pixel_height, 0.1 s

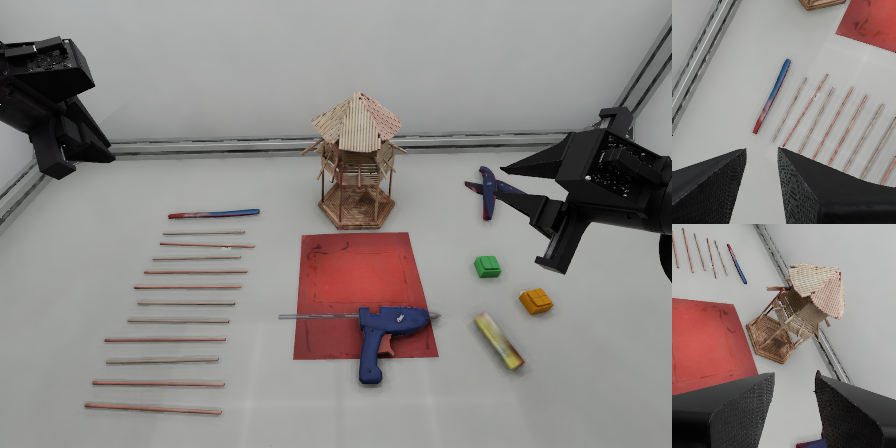R 200 248 301, -47 48 74, 42 -61 67, 31. L -308 238 367, 14 88 45, 48 34 -81, 25. Camera 475, -1 72 69, 100 1 0

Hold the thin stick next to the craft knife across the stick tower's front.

R484182210497484492499 L120157204487516503499
